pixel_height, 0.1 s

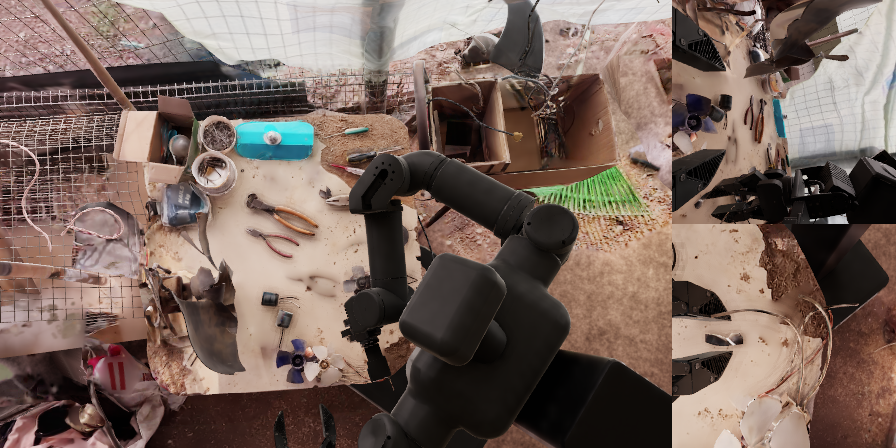R 56 1379 -53, 4 99 -13, -95 0 -31, 35. L -82 1221 -205, -18 22 96, 97 22 13, 86. Camera 1418, 0 99 17, 100 0 0

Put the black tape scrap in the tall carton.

R360334033500500500499 L301406197500500500501
